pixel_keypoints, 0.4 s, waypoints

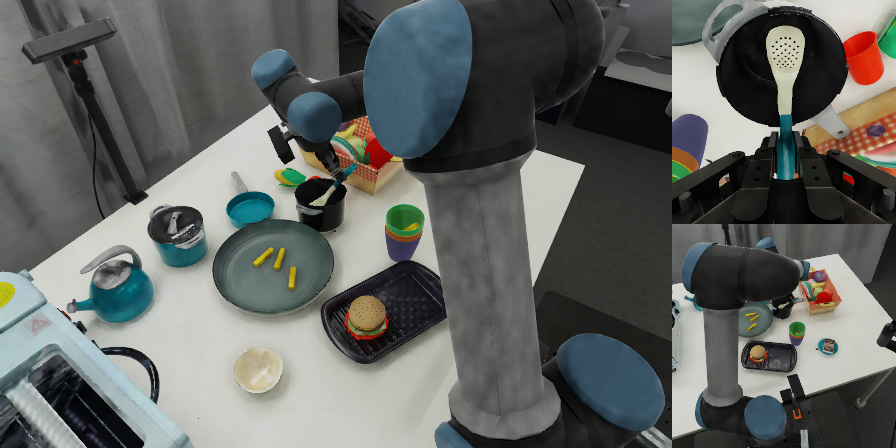R 5 -112 1000, 40 54 74, -33 -67 67, 13. Camera 757, 0 -71 -71

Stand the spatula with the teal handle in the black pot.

R478373505506438499499419509
